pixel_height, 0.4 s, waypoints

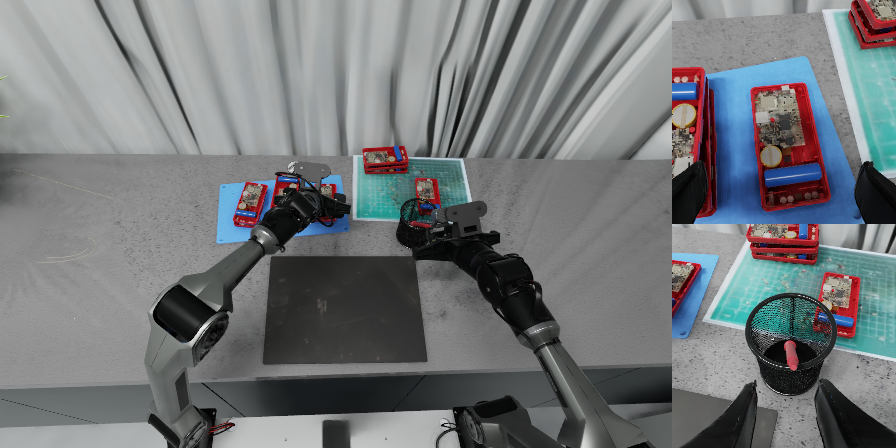R 225 661 426, -19 59 78, 97 -1 24, 31. L -29 729 561, 14 67 73, 99 -4 -15, 85. Camera 821, 2 83 56, 100 -2 0

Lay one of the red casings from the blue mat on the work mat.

R440232160500500500499 L323188084485489505488
